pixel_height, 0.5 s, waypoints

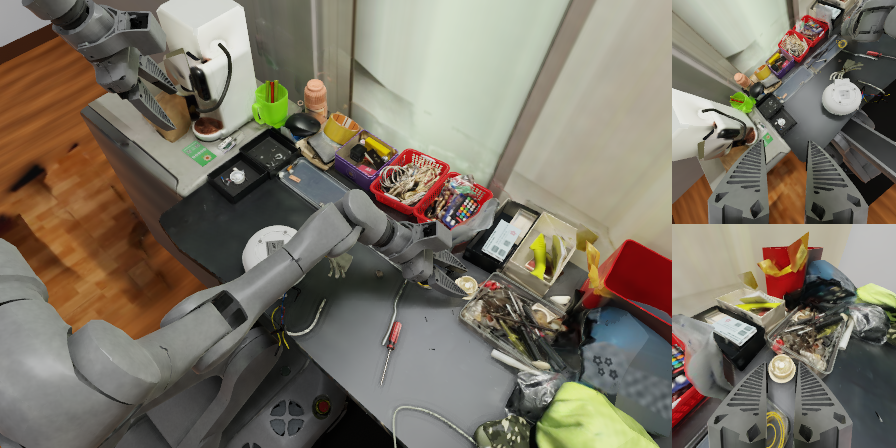R 283 918 467, 76 64 -10, -12 -1 -99, 52. L -318 615 685, 25 94 23, 9 22 -97, 74. Camera 955, 1 83 56, 100 -1 0

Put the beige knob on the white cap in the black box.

R464283028501500500501 L169107340500500500501
